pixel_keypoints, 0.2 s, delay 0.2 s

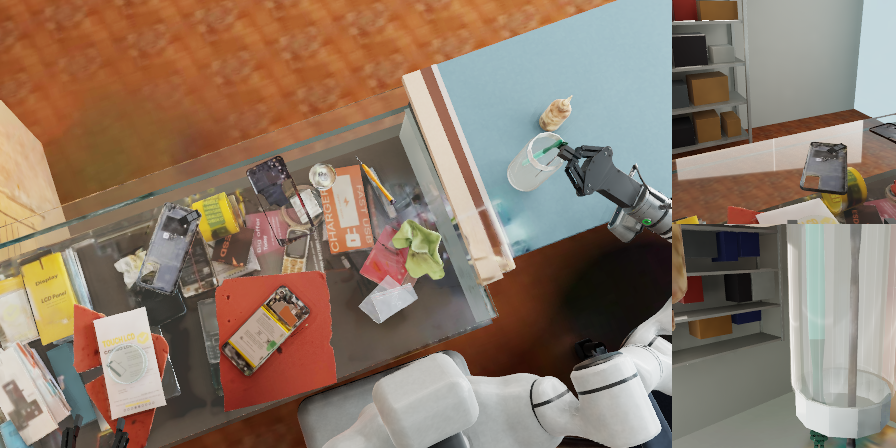R 365 -113 1114, -85 -52 -13, -49 85 -17, 5. L -370 314 1094, 7 -85 52, 100 8 -2, 62. Camera 1252, 0 -20 -98

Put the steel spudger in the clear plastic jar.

R784454508730381508720411506 L244891500292803500238796500
